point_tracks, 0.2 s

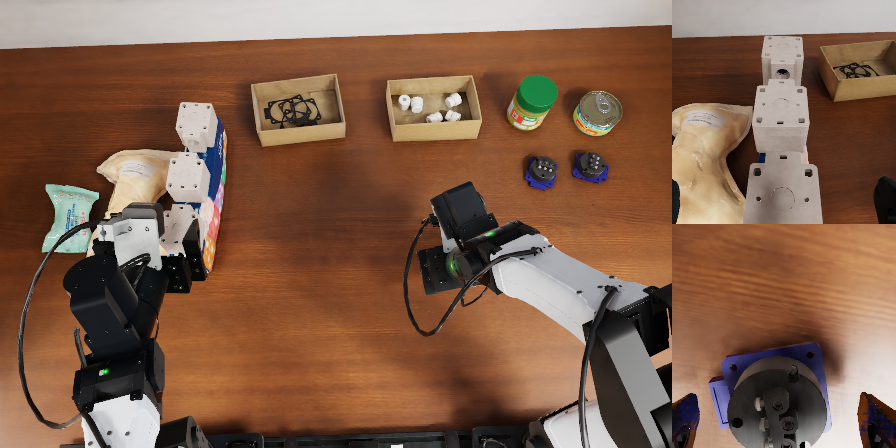R 185 72 908, -4 15 99, 98 -18 6, 75. L -238 5 772, 2 -69 72, 100 1 -2, 89. Camera 900, -1 -36 -93
0: (470.3, 262.3, 0.789)
1: (421.7, 273.9, 0.905)
2: (478.2, 262.8, 0.911)
10: (138.5, 295.6, 0.685)
11: (202.0, 227.8, 0.771)
12: (123.7, 226.8, 0.773)

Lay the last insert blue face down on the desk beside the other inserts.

0: (470.2, 262.3, 0.789)
1: (421.6, 274.0, 0.905)
2: (478.3, 262.9, 0.911)
10: (138.4, 295.6, 0.685)
11: (202.3, 227.8, 0.771)
12: (123.4, 226.8, 0.773)
